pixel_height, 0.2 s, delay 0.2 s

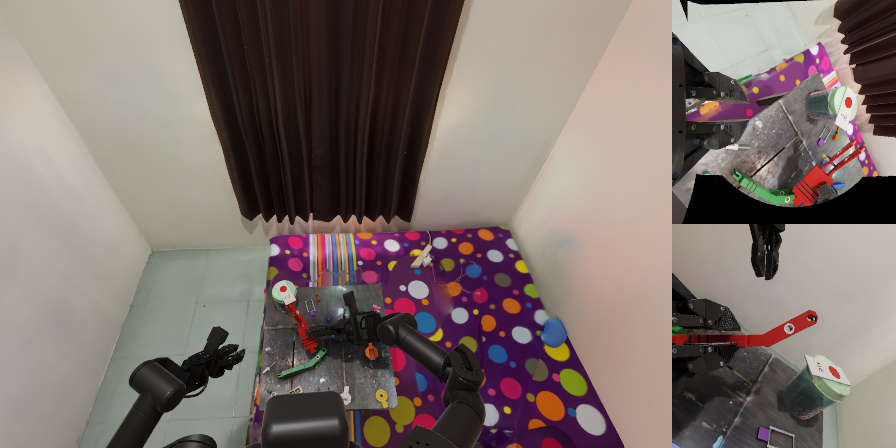R -65 1210 515, -89 44 11, 40 68 61, 16. L -305 1181 428, 32 76 56, 87 0 -50, 24. Camera 1335, 2 76 65, 100 -2 0

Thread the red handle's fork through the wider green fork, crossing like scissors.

R315334137466525535484 L239351155500500500499
